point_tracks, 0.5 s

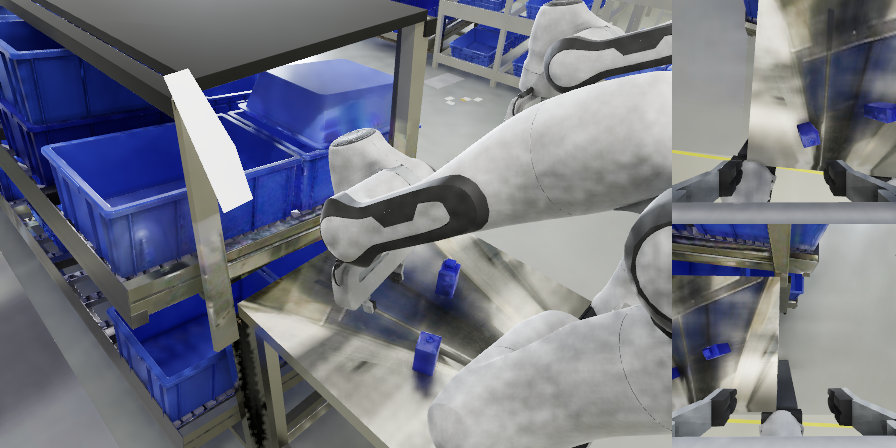R 434 -198 1111, 1 79 61, 72 -43 54, 78. L 82 114 843, 20 84 50, 61 -51 61, 70. Camera 843, 0 -79 -61
0: (541.5, 84.9, 1.037)
1: (516.9, 143.4, 1.084)
2: (539.1, 129.0, 1.137)
10: (372.0, 232.2, 0.782)
11: (397.7, 275.2, 0.870)
12: (368.6, 306.5, 0.816)

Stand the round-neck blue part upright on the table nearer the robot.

0: (541.5, 84.9, 1.037)
1: (516.9, 143.5, 1.084)
2: (539.1, 129.0, 1.137)
10: (397.3, 261.1, 0.843)
11: (426.0, 297.5, 0.926)
12: (406.8, 331.8, 0.864)
